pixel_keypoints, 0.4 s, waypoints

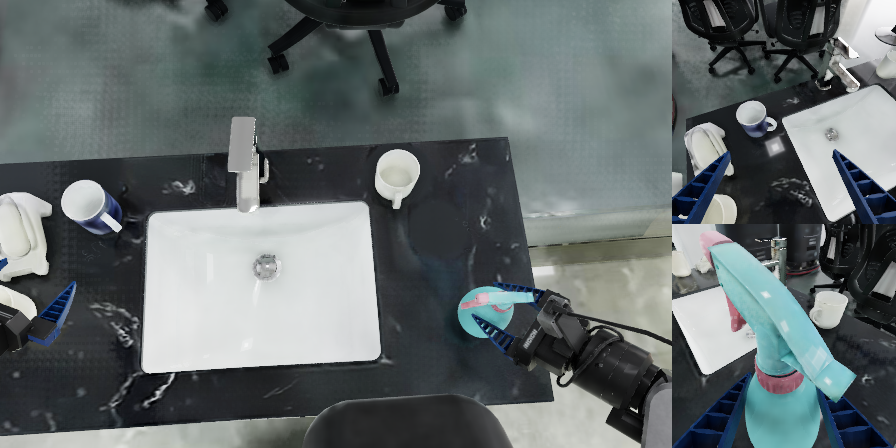R 242 125 888, -72 -39 57, 60 -77 23, 59. L -412 75 773, 26 -55 79, 95 30 -10, 101. Camera 1015, 0 -32 -95

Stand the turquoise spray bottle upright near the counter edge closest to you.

R721704523645661528657633517
